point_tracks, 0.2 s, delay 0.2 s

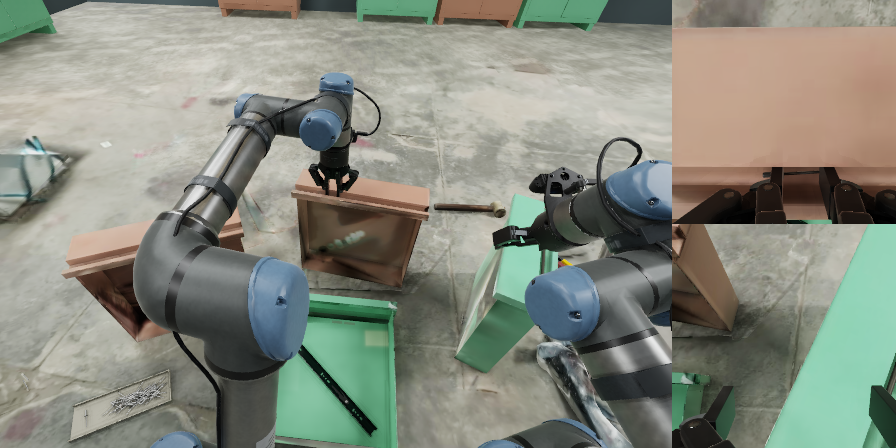R 388 47 670, 1 29 96, 100 3 -2, 87. L -9 -83 891, -3 71 70, 97 18 -14, 26. Camera 927, 3 -71 -71
0: (554.5, 231.0, 0.555)
1: (492.1, 245.1, 0.671)
2: (542.8, 246.5, 0.669)
10: (334.1, 158.7, 0.806)
11: (340.8, 196.2, 0.888)
12: (325.0, 193.4, 0.894)

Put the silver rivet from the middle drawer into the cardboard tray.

10: (334.5, 148.1, 0.784)
11: (336.7, 186.7, 0.867)
12: (329.6, 185.5, 0.870)
